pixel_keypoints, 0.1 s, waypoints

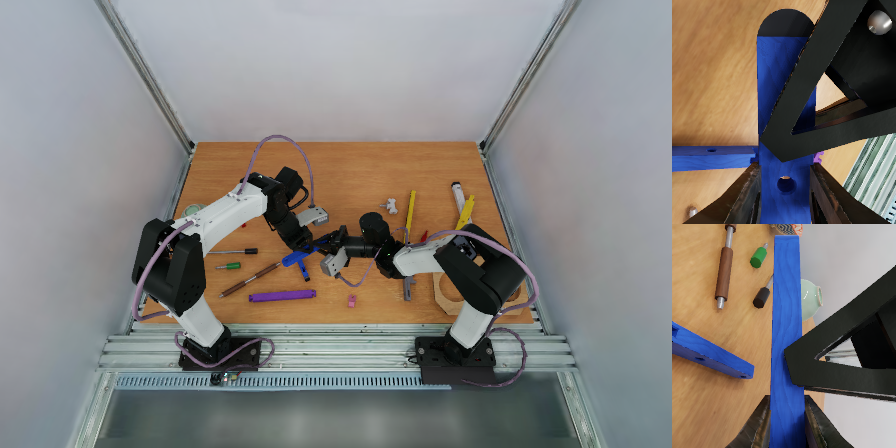R -53 59 827, -94 -1 35, -23 -75 -62, 14. L -79 63 815, 42 60 68, 48 49 -73, 25. Camera 858, 0 -51 -86

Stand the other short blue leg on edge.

R522534499482535492479527502 L448495499478546485466524513
